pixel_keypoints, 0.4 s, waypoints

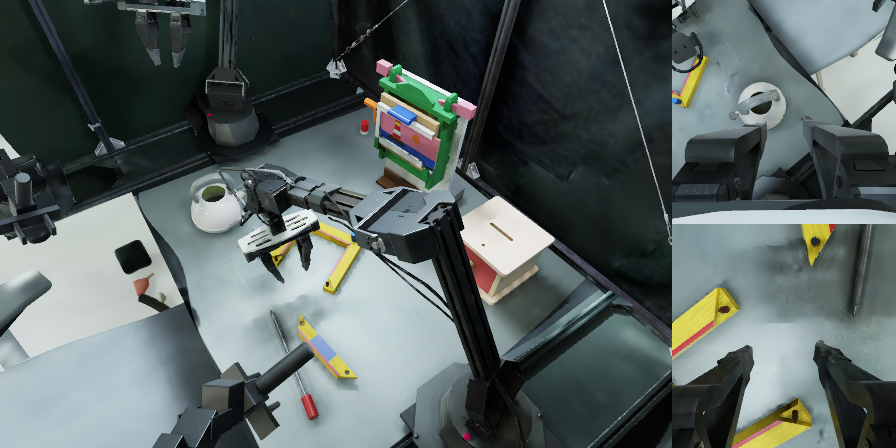R -86 96 883, 18 76 62, -88 40 -24, 44. L -320 -311 840, -9 93 36, -99 -11 5, 28. Camera 794, -1 -65 -76

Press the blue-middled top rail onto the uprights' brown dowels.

R439563467478624449449656431 L329152500319254500346258500
